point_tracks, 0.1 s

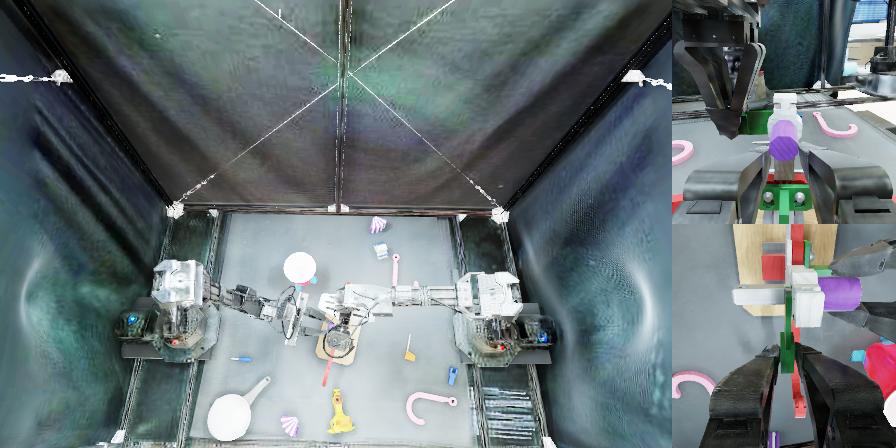R 29 259 1091, -3 43 90, -97 -24 8, 9. L -19 296 1084, 97 23 -8, -24 87 -42, 19. Camera 1240, 1 -44 -90
0: (348.7, 303.7, 0.983)
1: (351.0, 315.2, 1.090)
2: (341.3, 312.5, 1.093)
10: (289.3, 316.9, 1.094)
11: (327.8, 334.3, 1.076)
12: (331.2, 320.7, 1.092)

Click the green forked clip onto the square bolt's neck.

0: (348.1, 308.1, 0.978)
1: (348.6, 319.4, 1.084)
2: (341.8, 317.7, 1.086)
10: (289.5, 316.4, 1.094)
11: (328.7, 331.3, 1.079)
12: (331.0, 321.2, 1.092)
